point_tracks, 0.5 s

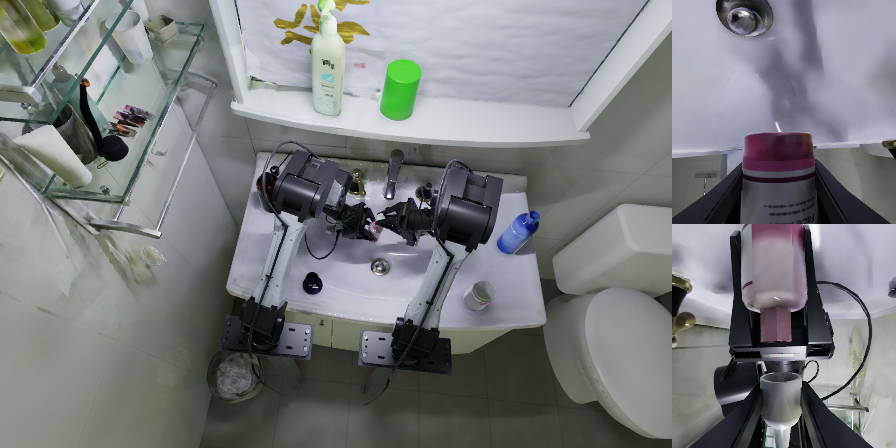R 126 -13 1045, -86 -2 51, -28 85 -44, 24. L 113 25 1135, 75 45 48, 24 -87 44, 41. Camera 1031, 2 -48 -88
0: (424.5, 219.6, 0.984)
1: (383.5, 212.5, 1.055)
2: (380.0, 225.9, 1.035)
10: (344.0, 214.0, 1.077)
11: (375.6, 223.6, 1.148)
12: (371.7, 241.5, 1.121)

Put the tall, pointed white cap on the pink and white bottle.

0: (422.2, 221.2, 1.002)
1: (381.3, 214.5, 1.067)
2: (378.6, 224.5, 1.052)
10: (343.9, 214.0, 1.076)
11: (374.8, 227.0, 1.143)
12: (372.4, 238.2, 1.126)
